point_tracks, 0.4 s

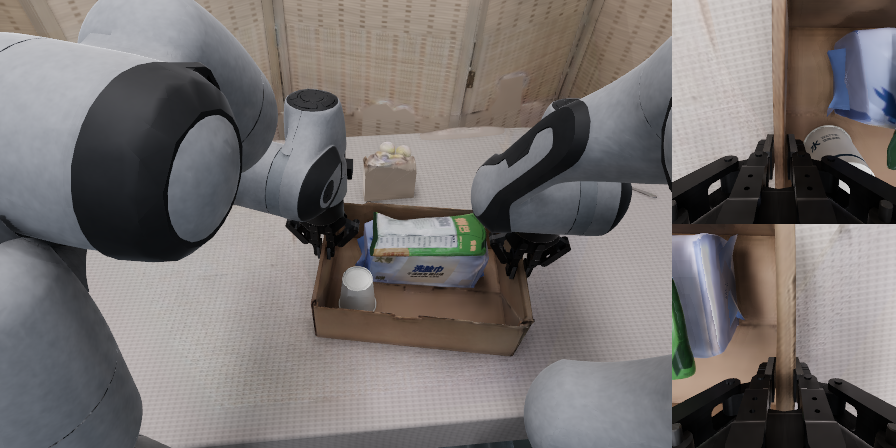R 319 79 864, 3 69 72, 99 6 -10, 13. L -21 46 907, 3 65 76, 99 8 -11, 11. Camera 825, -3 -65 -76
0: (537.1, 221.4, 0.778)
1: (509.0, 268.4, 0.866)
2: (528.4, 269.8, 0.863)
10: (321.0, 204.8, 0.816)
11: (332.9, 249.8, 0.906)
12: (316.4, 248.3, 0.909)

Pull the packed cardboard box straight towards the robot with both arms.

0: (543.5, 230.7, 0.761)
1: (517.8, 274.8, 0.853)
2: (530.1, 275.7, 0.851)
10: (321.4, 213.0, 0.801)
11: (330.4, 257.8, 0.891)
12: (319.4, 256.9, 0.893)
